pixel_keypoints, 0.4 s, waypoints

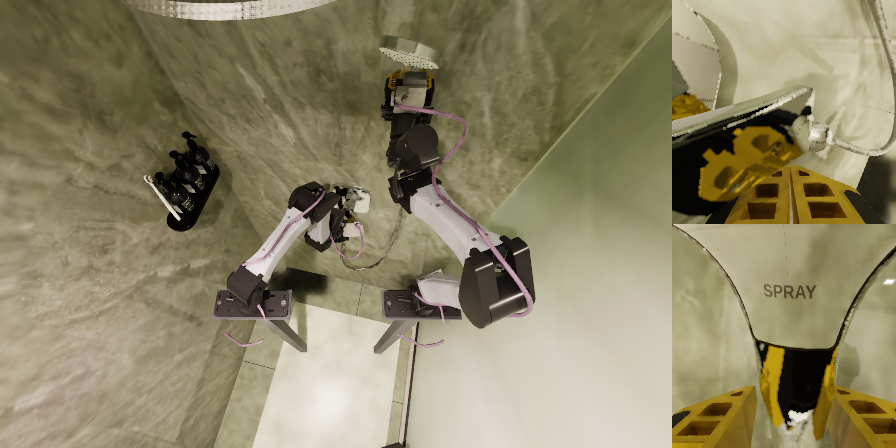R 154 -305 635, 12 -99 5, 98 10 -19, 40. L 45 4 1265, 46 -22 86, 15 97 16, 0. Camera 856, -2 -46 -89

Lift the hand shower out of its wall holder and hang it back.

R568364500561278499588280500 L502510492516503491515496491
